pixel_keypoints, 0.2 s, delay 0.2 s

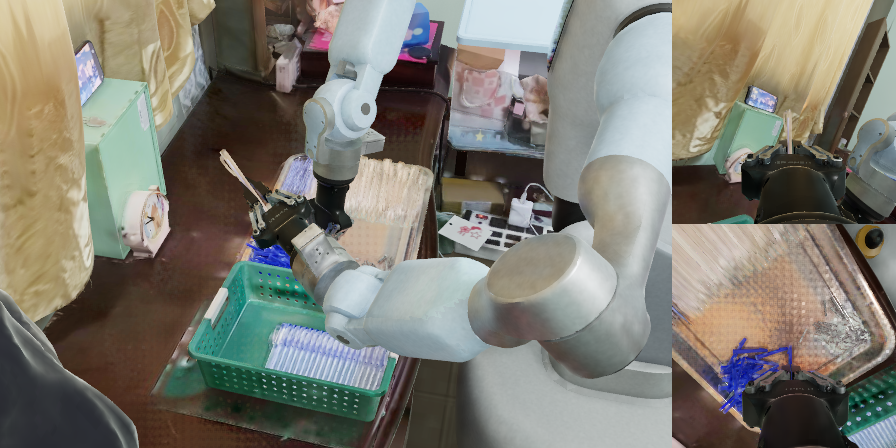R -26 69 1405, -13 84 53, 66 47 -59, 3. L -133 -60 1199, -56 -56 61, 78 -61 15, 9. Camera 954, 0 -77 -63

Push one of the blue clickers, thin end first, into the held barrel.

R494465495482549494489556496 L453507500416434500406445501
